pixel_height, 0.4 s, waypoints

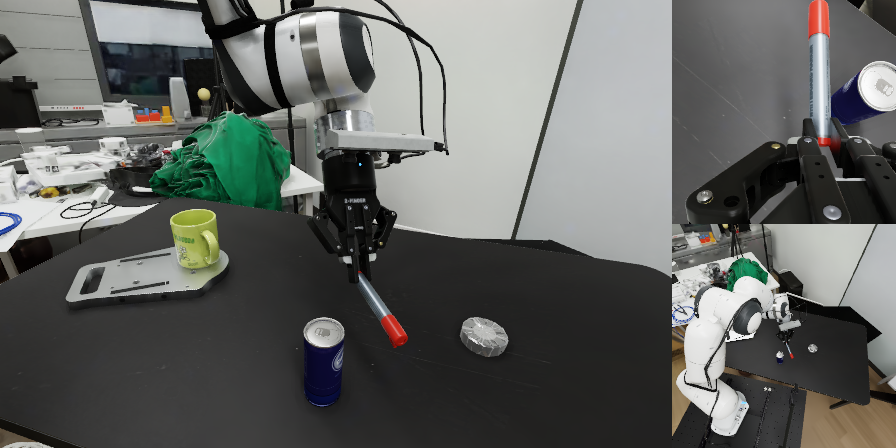R 42 265 400, 13 85 -51, -92 -8 -38, 17. Camera 408, 1 43 90, 100 -3 0

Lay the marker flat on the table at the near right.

R390319071496507489484
